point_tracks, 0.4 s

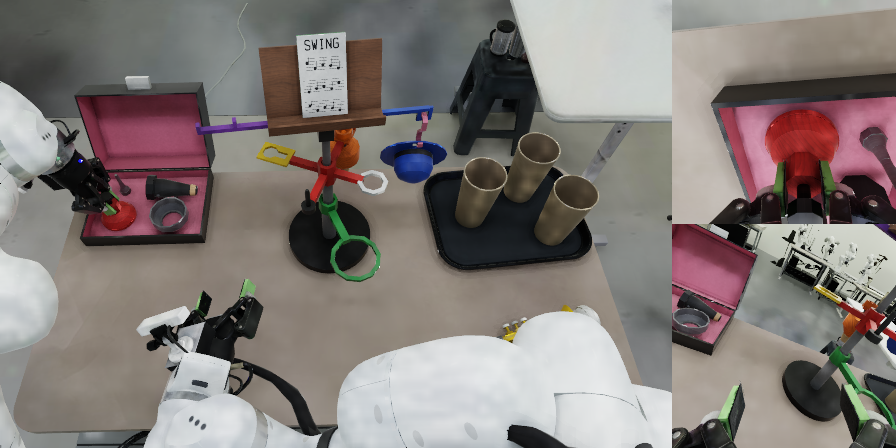R -181 109 843, 8 -71 70, 88 -28 -38, 87. L -505 -44 1127, 26 52 81, -1 -84 54, 31. Camera 982, -1 -54 -84
0: (209.8, 352.1, 0.758)
1: (203.4, 296.0, 0.863)
2: (254.3, 281.3, 0.822)
10: (74.1, 172.5, 1.029)
11: (113.5, 195.4, 1.141)
12: (108.3, 214.0, 1.113)

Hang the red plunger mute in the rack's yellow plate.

0: (212.0, 344.1, 0.768)
1: (205.3, 289.7, 0.873)
2: (255.8, 274.7, 0.832)
10: (63.0, 156.7, 0.983)
11: (104.2, 188.0, 1.085)
12: (101.8, 195.7, 1.074)
